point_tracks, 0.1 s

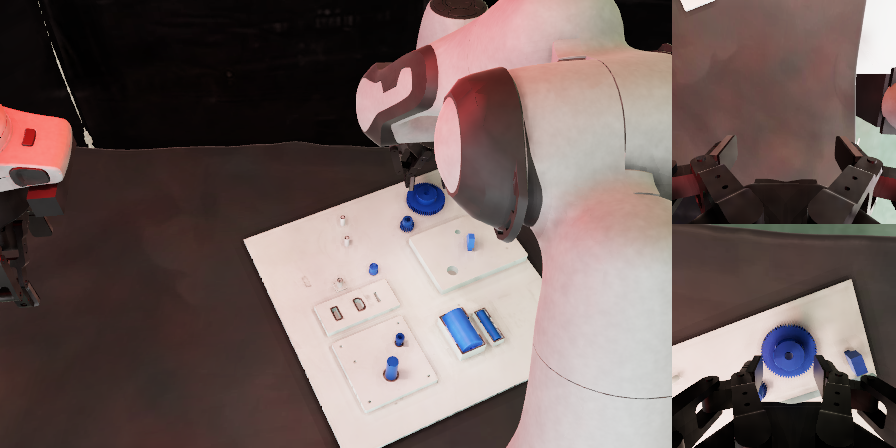R 145 -70 1167, 0 60 80, 100 -7 5, 45. L -324 44 802, 3 62 79, 9 78 -62, 85. Camera 961, 0 -59 -81
0: (437.6, 125.5, 1.071)
1: (408.2, 180.6, 1.166)
2: (449.5, 178.0, 1.169)
10: (-8.2, 192.1, 0.708)
11: (27.2, 306.0, 0.770)
12: (42.9, 226.4, 0.835)

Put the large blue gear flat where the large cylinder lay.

0: (437.8, 127.4, 1.075)
1: (408.3, 182.1, 1.169)
2: (449.9, 179.7, 1.173)
